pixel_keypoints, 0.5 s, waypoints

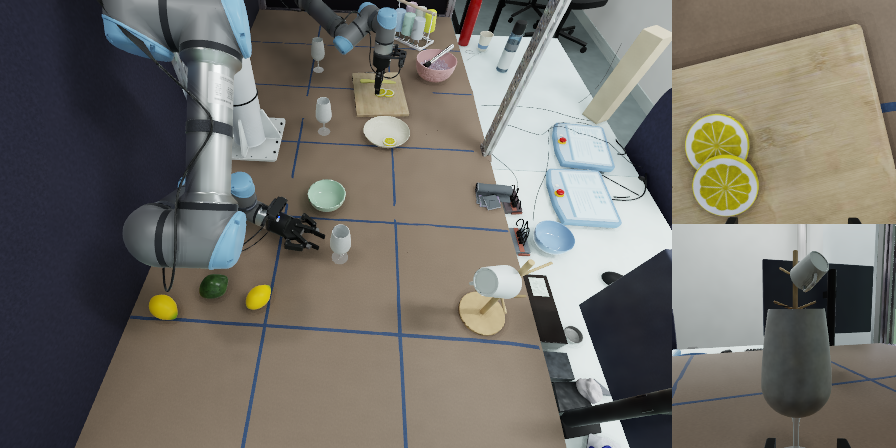R -55 56 1111, 91 41 -12, -41 75 -52, 44. L 193 -616 1562, -1 57 82, -21 80 -56, 75. Camera 1004, 1 -57 -82

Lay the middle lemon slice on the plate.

R450503500488513502478539498 L542250520539296521538280517
